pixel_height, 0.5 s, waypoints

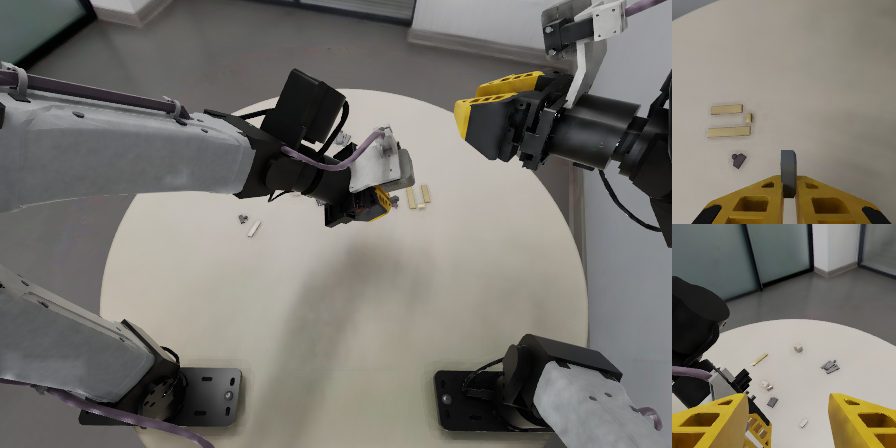R 147 245 304, -72 23 66, 69 14 71, 40. L 66 419 298, 76 64 11, 4 13 -99, 4. Camera 527, -1 85 53, 100 1 0

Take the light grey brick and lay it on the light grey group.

R404139258515448515495 L358182174490495448496
